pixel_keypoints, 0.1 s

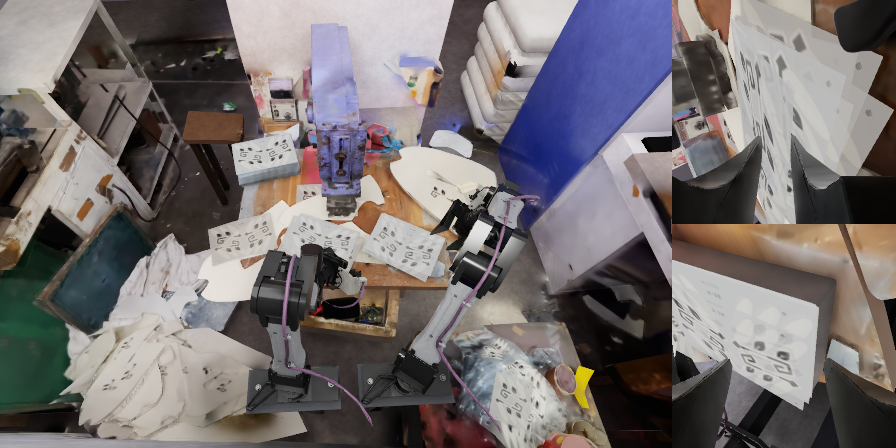R 313 42 1046, -44 20 87, 74 63 23, 69. L -18 89 1072, 47 -30 83, -16 90 41, 21. Camera 1014, -2 -50 -87

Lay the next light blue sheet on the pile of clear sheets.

R638510500597508501615534499 L474564495492556500495533500
